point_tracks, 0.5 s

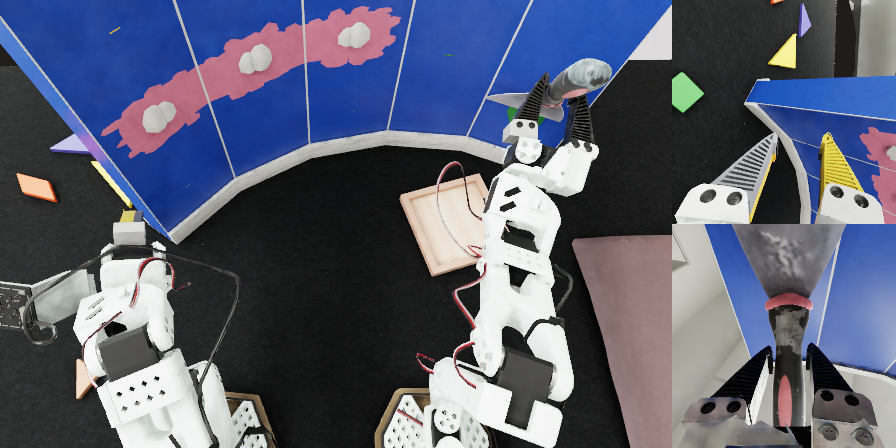R 203 -125 424, 33 -94 7, -94 -32 11, 21. L -190 11 440, -33 -40 86, 10 -92 -39, 28. Camera 573, 2 -42 -91
0: (516.0, 211.2, 0.416)
1: (576.9, 95.9, 0.422)
2: (533.5, 83.3, 0.427)
10: (132.2, 303.4, 0.338)
11: (137.2, 211.9, 0.431)
12: (140.3, 257.4, 0.450)

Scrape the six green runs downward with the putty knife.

0: (521.6, 211.6, 0.413)
1: (573.6, 92.3, 0.419)
2: (552.0, 85.8, 0.421)
10: (132.2, 303.5, 0.338)
11: (137.1, 211.9, 0.431)
12: (140.3, 257.3, 0.450)
